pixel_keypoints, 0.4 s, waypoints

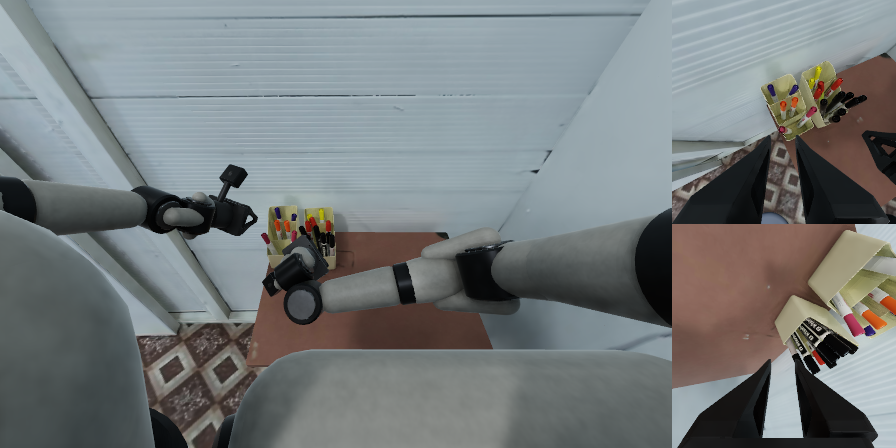R -50 96 650, 22 16 96, -57 -78 26, 29. L -217 -16 636, 31 4 95, 90 31 -31, 29. Base. Camera 671, 0 -70 -72

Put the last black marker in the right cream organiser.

R474540506487571497479540506 L377485499422496498405486501 B500500500
